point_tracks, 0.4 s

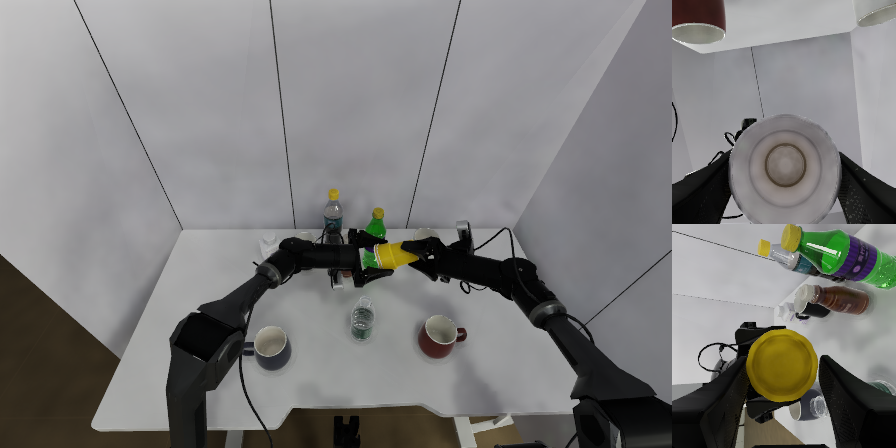R 171 68 742, -76 -16 63, 40 65 65, 55. L 114 79 763, 98 4 21, -8 -82 57, 71. Camera 845, 1 -70 -71
0: (463.6, 266.3, 0.667)
1: (406.5, 243.9, 0.718)
2: (414.7, 263.1, 0.767)
10: (334.7, 256.4, 0.738)
11: (381.3, 241.2, 0.789)
12: (387.9, 275.2, 0.737)

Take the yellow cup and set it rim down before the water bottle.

0: (458.7, 264.3, 0.673)
1: (402.7, 241.7, 0.725)
2: (411.1, 260.7, 0.773)
10: (334.6, 256.3, 0.738)
11: (381.3, 241.4, 0.788)
12: (387.8, 274.8, 0.737)
